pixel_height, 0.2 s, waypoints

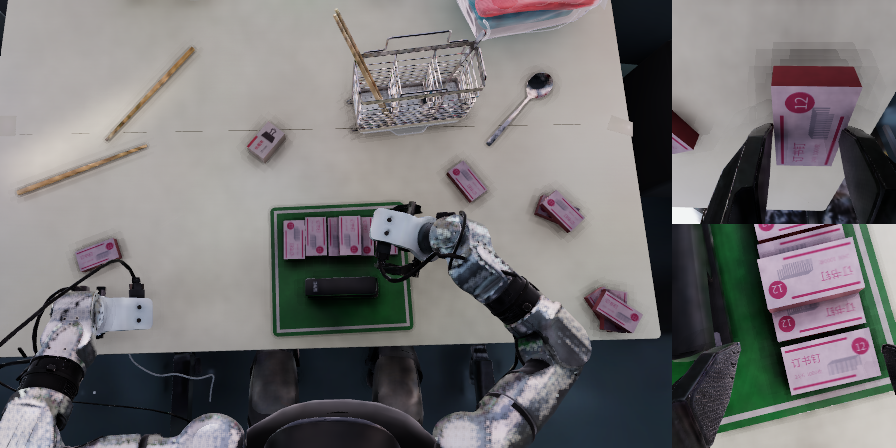R 89 801 142, -54 83 13, 21 -2 98, 79. L -380 828 16, -26 97 -2, 6 0 -100, 36. Camera 863, 1 98 21, 100 -1 0

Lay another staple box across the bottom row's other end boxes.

R406247078504521503499 L118309042501519501488
